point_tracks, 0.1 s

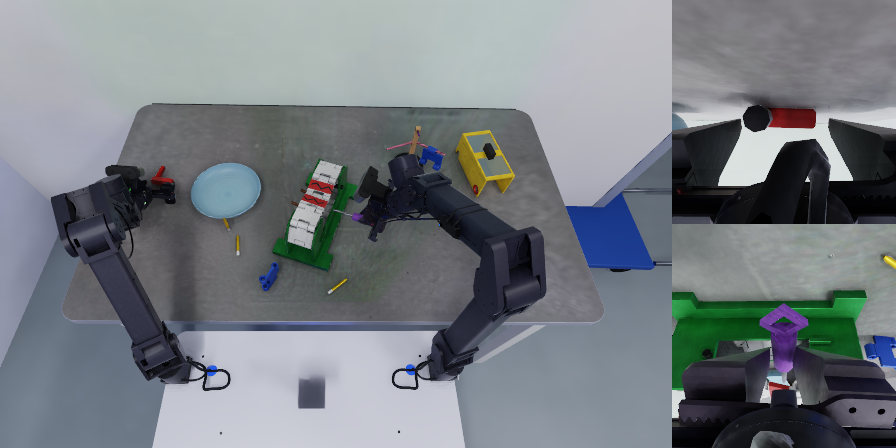R 67 -16 943, -57 23 79, -35 80 -49, 19. L -527 -119 1120, 11 -49 86, -99 -10 7, 82. Camera 928, 2 -52 -85
0: (395.8, 204.6, 0.848)
1: (365.0, 211.7, 0.952)
2: (360.2, 223.9, 0.934)
10: (136.0, 201.6, 1.016)
11: (142.4, 182.3, 1.123)
12: (175.4, 185.3, 1.116)

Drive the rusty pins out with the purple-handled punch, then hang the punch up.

0: (400.2, 195.8, 0.860)
1: (368.4, 206.2, 0.961)
2: (365.4, 214.3, 0.948)
10: (136.0, 201.7, 1.016)
11: (142.3, 182.3, 1.123)
12: (175.6, 185.4, 1.116)
